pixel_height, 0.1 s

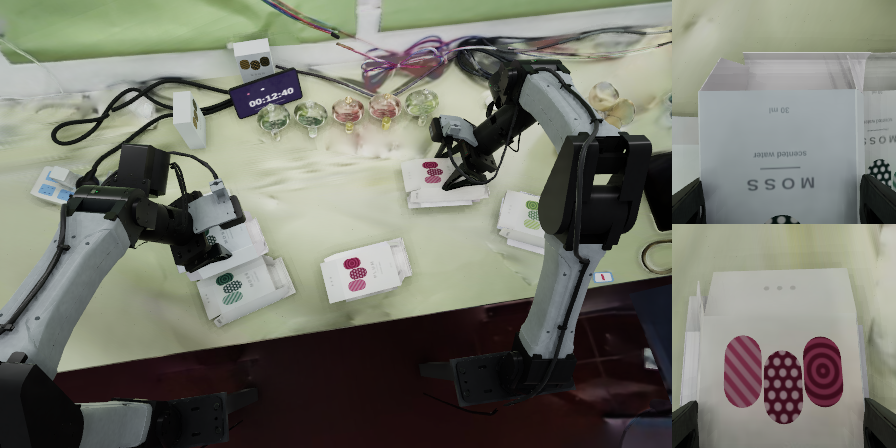R 218 762 367, -58 78 -25, -6 26 96, 77. L -208 709 213, 40 91 13, 40 -4 -92, 73. Camera 809, 0 95 32, 100 0 0

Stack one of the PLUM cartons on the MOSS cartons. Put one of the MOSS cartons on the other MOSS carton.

R445170047500500500498 L226254099501498499499
